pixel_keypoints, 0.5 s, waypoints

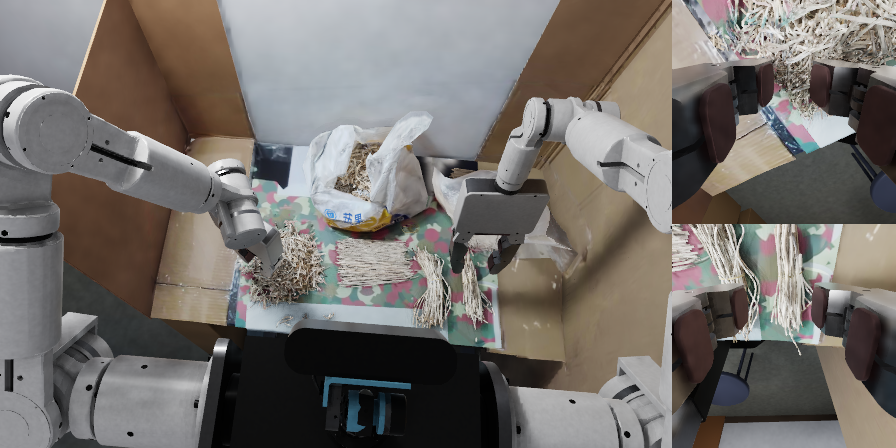R 314 94 1192, 1 58 81, 100 5 -5, 70. L -183 91 1248, -2 38 93, 79 57 -21, 44. Camera 1266, 2 -38 -93

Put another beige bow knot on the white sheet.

R650517500618560500658564500 L417532500434570499412545501
